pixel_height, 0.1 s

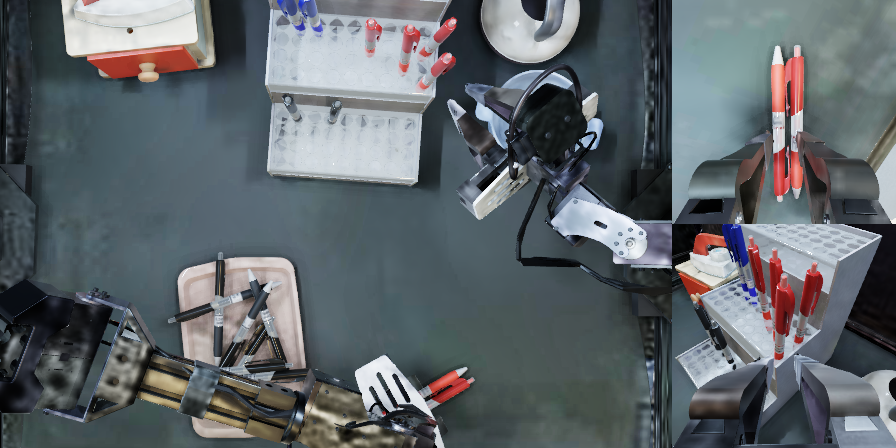R 135 650 137, -60 42 68, 75 -1 66, 16. L 107 831 -206, 20 98 -6, 49 -15 -86, 17. Camera 852, 1 100 2, 100 -1 0

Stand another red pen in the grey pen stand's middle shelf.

R499117231489500493499 L413401014501500502501
